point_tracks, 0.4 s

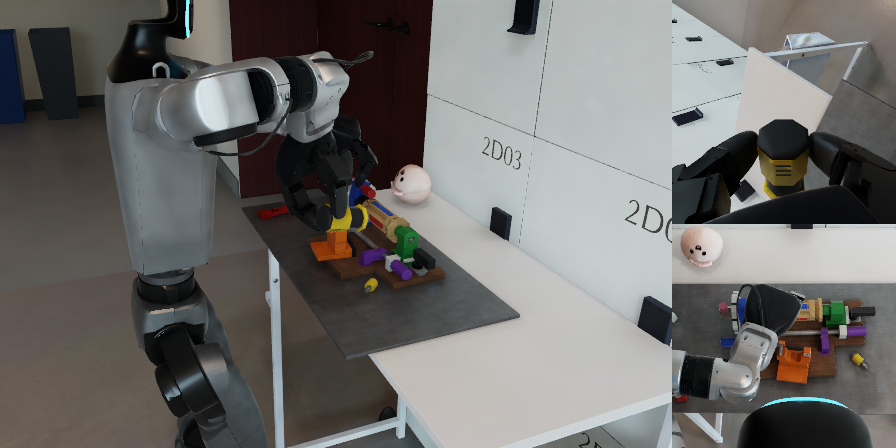R -7 -8 812, 43 90 -11, -52 35 78, 32, tips -16 65 127, -17 106 125, -50 44 59. L 14 -75 1101, 7 92 39, 98 0 -19, 38, tips 11 61 124, 13 108 131, 46 41 54. Camera 514, 1 -92 -40
0: (291.9, 136.4, 0.825)
1: (341.4, 210.3, 0.792)
2: (320.6, 224.5, 0.832)
3: (-0.016, 0.065, 0.127)
4: (-0.017, 0.106, 0.125)
5: (-0.050, 0.044, 0.059)
10: (339.1, 114.7, 1.054)
11: (360.2, 181.5, 1.095)
12: (327.9, 181.9, 1.106)
13: (0.011, 0.061, 0.124)
14: (0.013, 0.108, 0.131)
15: (0.046, 0.041, 0.054)

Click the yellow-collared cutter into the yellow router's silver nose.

0: (292.0, 136.3, 0.825)
1: (334.9, 214.8, 0.804)
2: (326.9, 220.2, 0.820)
5: (-0.050, 0.044, 0.058)
10: (353.9, 131.2, 1.000)
11: (370.5, 201.8, 1.041)
12: (342.6, 199.9, 1.055)
13: (0.010, 0.064, 0.124)
14: (0.012, 0.104, 0.130)
